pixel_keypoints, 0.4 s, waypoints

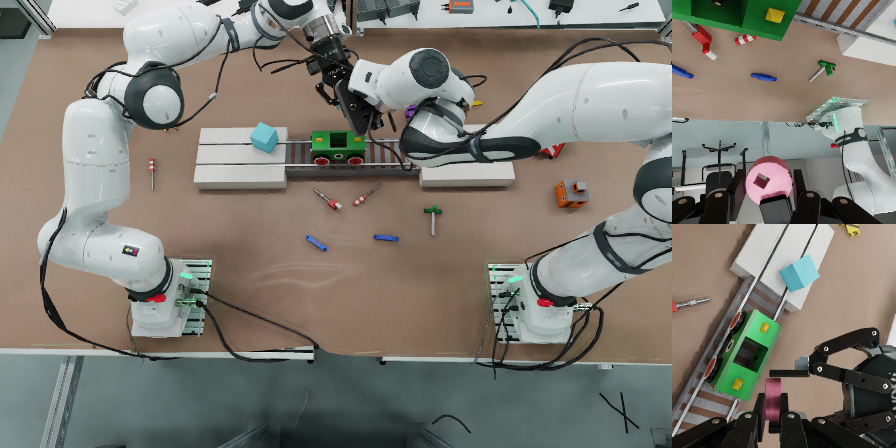R 54 -291 1013, -30 -7 95, -41 -89 -19, 14. L 43 -298 1033, 40 90 17, 91 -41 -1, 42. Camera 1157, -2 -36 -93

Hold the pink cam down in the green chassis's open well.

R539314499523336498519325501 L498263499529321499505337499
